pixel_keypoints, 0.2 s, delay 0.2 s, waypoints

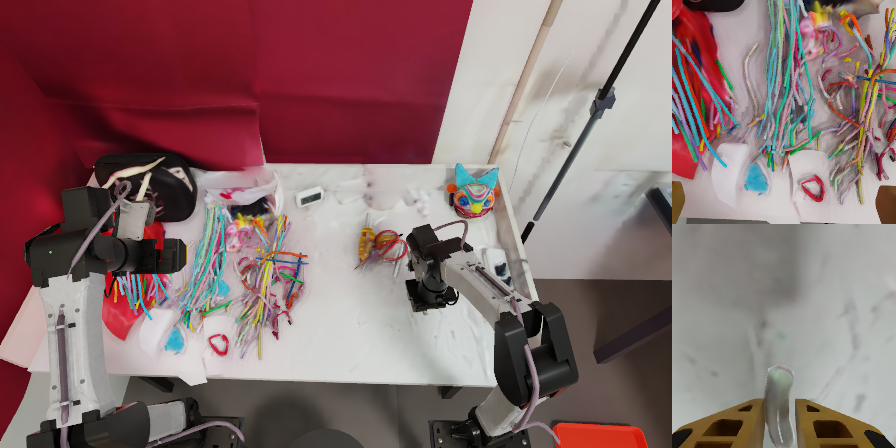R 210 194 962, 0 56 83, 99 -13 9, 14. L -357 61 782, 4 9 100, 100 -2 -4, 94. Camera 981, -2 -56 -83

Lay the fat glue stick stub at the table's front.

R605615507591645508601645505 L282546500346546500289547500
